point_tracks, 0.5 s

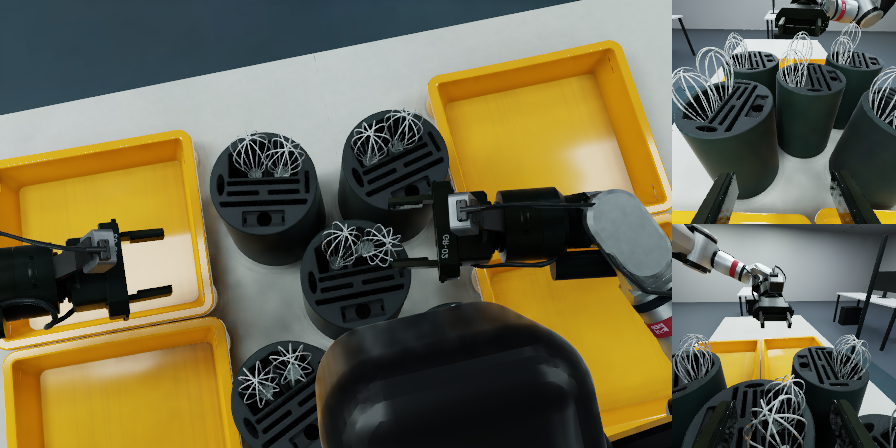R 74 12 828, -99 7 9, -5 -97 24, 62. L -223 49 861, 92 -11 36, 22 94 -27, 62. Camera 1097, 0 -23 -97
0: (495.2, 226.9, 0.817)
1: (398.7, 266.8, 0.818)
2: (394.1, 201.9, 0.838)
10: (61.5, 275.8, 0.817)
11: (166.9, 293.4, 0.850)
12: (157.2, 232.3, 0.872)

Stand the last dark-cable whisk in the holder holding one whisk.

0: (593.8, 206.7, 0.752)
1: (491.0, 256.1, 0.757)
2: (480.2, 185.3, 0.775)
10: (61.4, 275.8, 0.817)
11: (166.9, 293.8, 0.849)
12: (157.1, 231.9, 0.872)
